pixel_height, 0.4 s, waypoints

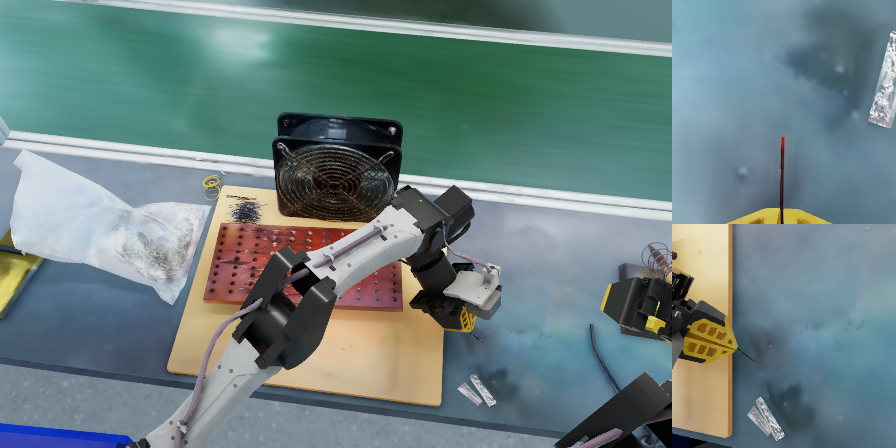R 390 742 346, -39 76 52, 85 52 -12, 94. L 207 924 413, 51 71 -49, -62 -9 -78, 0. Camera 968, 0 84 55, 100 0 0

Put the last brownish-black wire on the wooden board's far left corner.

R637314226500500500500 L464308087501501490500
